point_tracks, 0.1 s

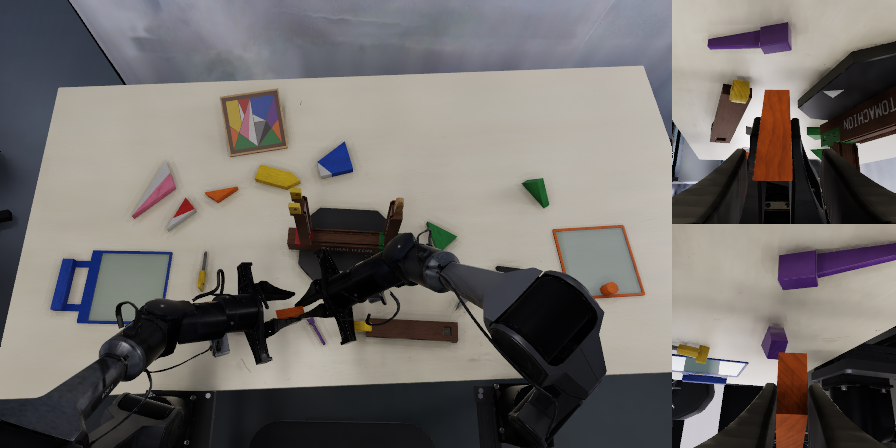R -53 150 822, -74 44 51, 28 89 -35, 15. L -81 145 801, 75 5 66, -26 -90 36, 37. Camera 907, -1 -37 -93
0: (358.0, 283.9, 0.761)
1: (303.3, 299.9, 0.828)
2: (308.5, 319.0, 0.816)
10: (225.2, 314.1, 0.721)
11: (284.9, 293.0, 0.811)
12: (292.3, 325.0, 0.790)

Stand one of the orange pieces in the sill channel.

0: (359.6, 282.1, 0.761)
1: (305.7, 301.5, 0.826)
2: (308.4, 312.4, 0.819)
10: (225.2, 314.2, 0.721)
11: (284.9, 292.7, 0.811)
12: (292.4, 325.4, 0.790)
